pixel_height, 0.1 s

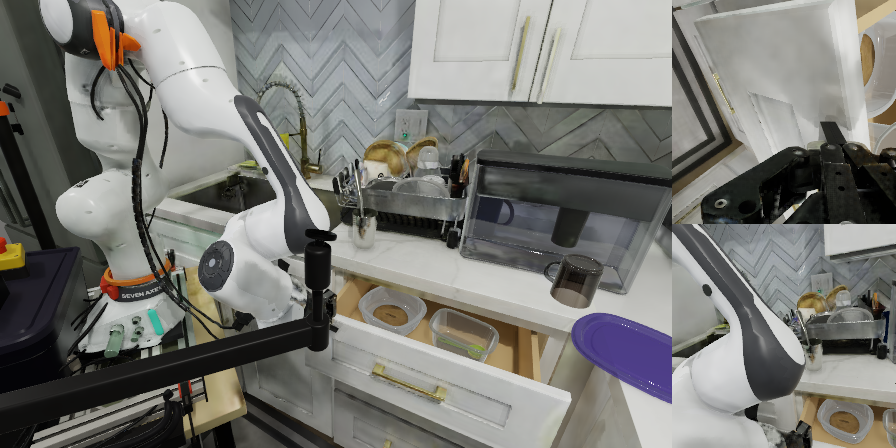R -8 495 527, 46 76 45, 58 -65 50, 0. Camera 664, 0 42 91, 100 0 0

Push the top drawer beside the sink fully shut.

R345311167508487492501
